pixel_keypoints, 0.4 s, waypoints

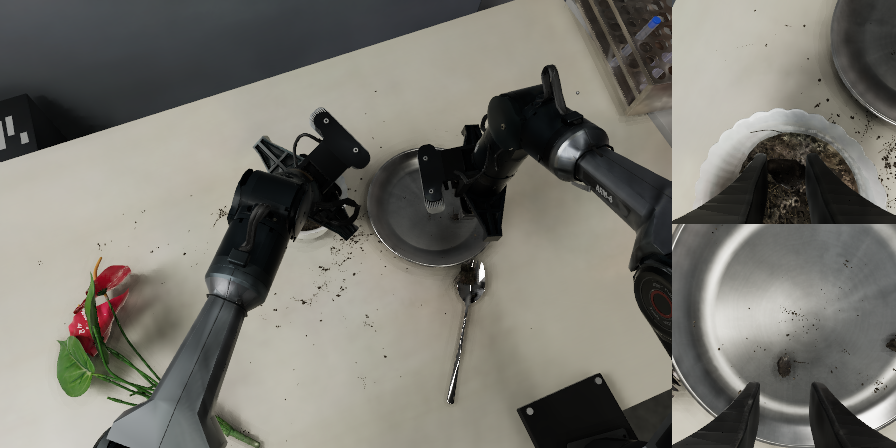R 187 -31 762, -5 37 93, -8 -93 37, 29. L -25 -57 720, 15 -16 97, 70 71 1, 22. Camera 749, 0 -38 -92

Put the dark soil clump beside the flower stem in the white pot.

R652415520630500515622450517 L469468547491459539481444540
